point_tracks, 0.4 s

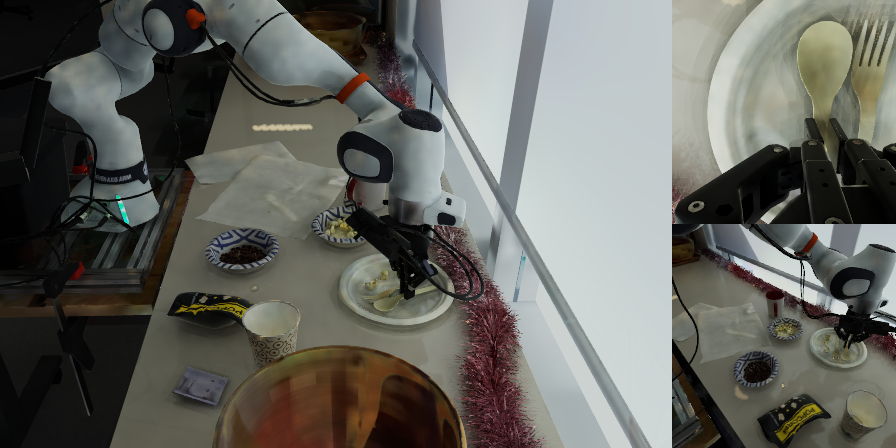R 133 125 1138, 0 85 53, -53 -45 72, 11. Camera 738, 0 -85 -53
0: (411.3, 236.9, 1.074)
1: (412.2, 295.0, 1.127)
2: (402.1, 286.2, 1.149)

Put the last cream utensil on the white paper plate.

0: (411.2, 237.1, 1.073)
1: (414.2, 297.1, 1.121)
2: (399.9, 284.7, 1.153)
